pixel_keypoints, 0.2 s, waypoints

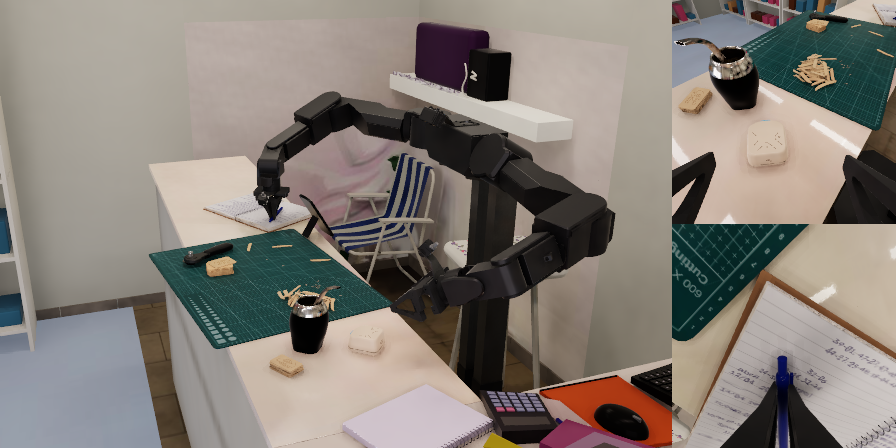R -200 -25 2240, 1 92 39, -98 -7 19, 7. L 146 153 1465, -78 25 58, 50 -30 81, 99. Camera 772, 0 -94 -34

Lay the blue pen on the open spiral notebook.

R436435500440489500434488500 L620593500583593502556628498
